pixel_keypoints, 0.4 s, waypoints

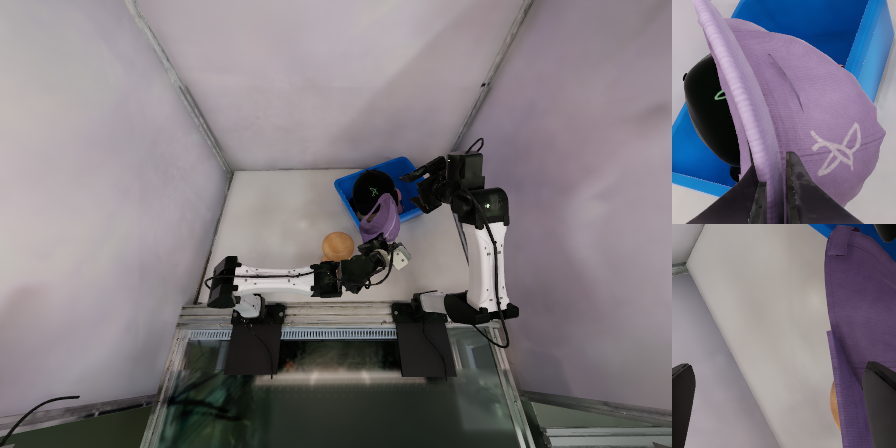R 219 -106 701, -19 -34 92, 50 77 39, 71. L 140 38 714, 63 -65 42, 65 74 16, 5. Camera 976, -2 -51 -86

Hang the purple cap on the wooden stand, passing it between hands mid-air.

R596462502568430505578466499 L514544485536492457532488466
